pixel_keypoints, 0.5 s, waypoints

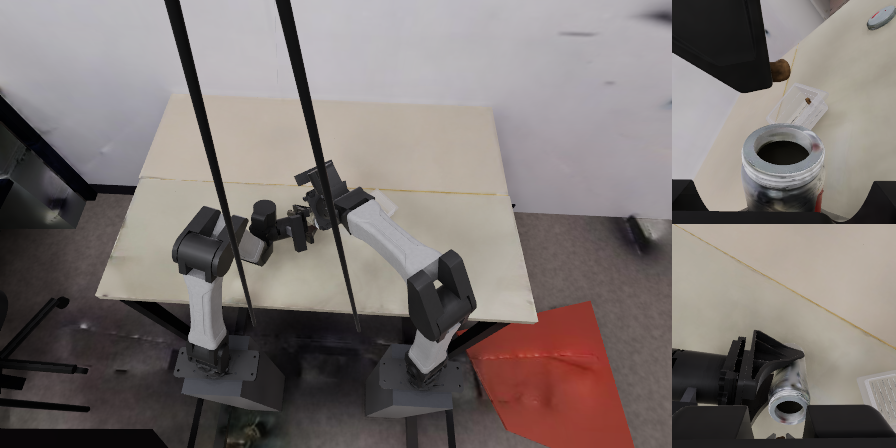R -30 -6 952, -31 -6 95, 86 -44 26, 7. L -58 -24 1081, 88 -24 40, 14 96 26, 44. Camera 996, 1 -49 -87

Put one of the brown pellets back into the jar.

R505506504488503506495498503 L443503500481493495480483505
